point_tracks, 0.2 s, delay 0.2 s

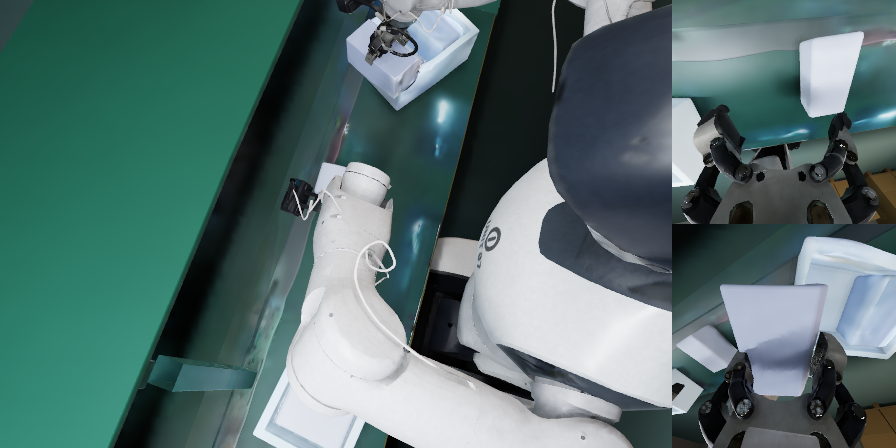R 105 -396 1046, -15 14 98, 68 -70 20, 83. L 8 -19 995, -13 9 99, 36 -93 13, 119. Camera 1091, 0 -27 -96
0: (396.4, 20.1, 0.928)
1: (366.7, 64.7, 1.035)
2: (396.7, 36.6, 1.057)
10: (348.2, 208.4, 0.876)
11: (350.8, 185.9, 1.004)
12: (328.0, 245.1, 0.986)

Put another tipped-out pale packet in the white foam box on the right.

0: (408.3, 3.7, 0.940)
1: (379.2, 46.5, 1.050)
2: (407.7, 23.7, 1.067)
10: (351.3, 187.7, 0.903)
11: (353.3, 167.0, 1.030)
12: (331.3, 225.0, 1.014)
